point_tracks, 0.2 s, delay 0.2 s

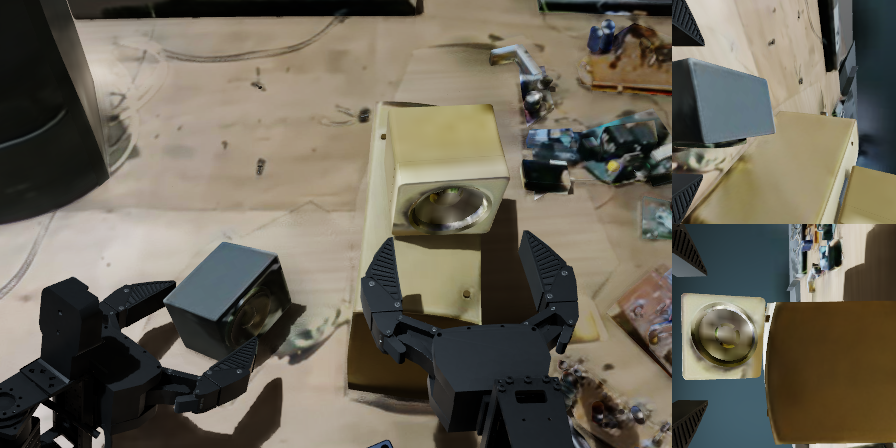R 99 6 687, -7 -72 69, -100 5 -5, 108. L -115 90 833, 58 -33 74, 79 46 -41, 108. Camera 787, 0 -57 -82
0: (480.7, 347.7, 0.604)
1: (528.1, 226.9, 0.690)
2: (378.3, 234.6, 0.684)
10: (134.6, 366.1, 0.744)
11: (271.2, 344.1, 0.807)
12: (179.8, 281.6, 0.859)

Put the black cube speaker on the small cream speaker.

0: (480.6, 347.8, 0.604)
1: (528.1, 227.0, 0.690)
2: (378.2, 234.7, 0.684)
10: (135.1, 364.2, 0.745)
11: (249.4, 327.3, 0.820)
12: (200.0, 293.7, 0.849)
